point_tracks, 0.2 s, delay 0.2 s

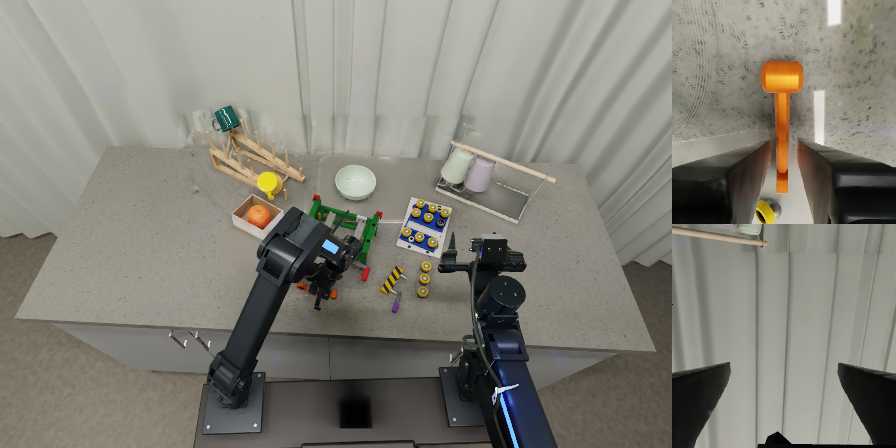R 300 29 831, 4 -78 62, -100 -1 5, 86. L -55 192 1122, -30 47 83, -23 81 -54, 19. Camera 1059, 0 -56 -83
0: (485.2, 286.2, 0.757)
1: (498.7, 237.6, 0.828)
2: (449.2, 237.3, 0.834)
10: (328.8, 274.6, 1.023)
11: (315.4, 295.5, 1.111)
12: (318.9, 283.6, 1.133)

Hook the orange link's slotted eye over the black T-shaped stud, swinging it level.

0: (485.2, 286.2, 0.757)
1: (498.7, 237.7, 0.829)
2: (449.2, 237.3, 0.834)
10: (327.7, 274.8, 1.026)
11: (314.2, 295.6, 1.114)
12: (317.8, 283.5, 1.136)
